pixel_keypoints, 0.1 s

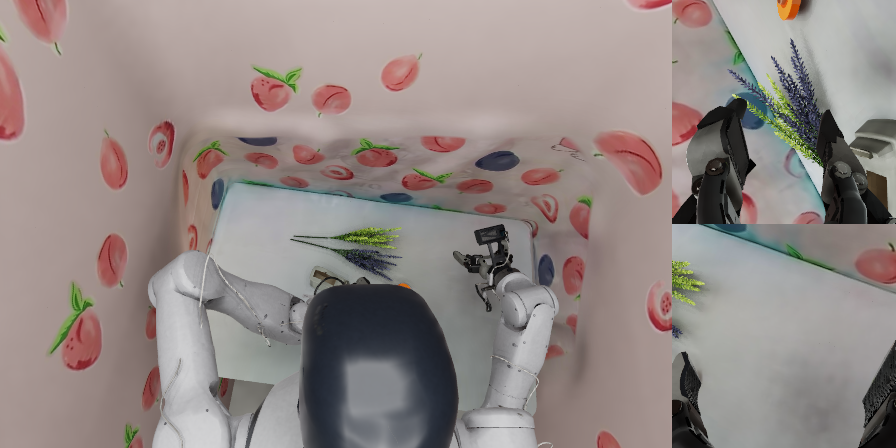R 378 62 1133, -21 -49 85, 97 -22 11, 121. L 76 189 1189, 71 -21 67, -50 52 70, 49. Camera 1273, 1 -39 -92

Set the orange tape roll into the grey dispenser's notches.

L505609512532603503545594506
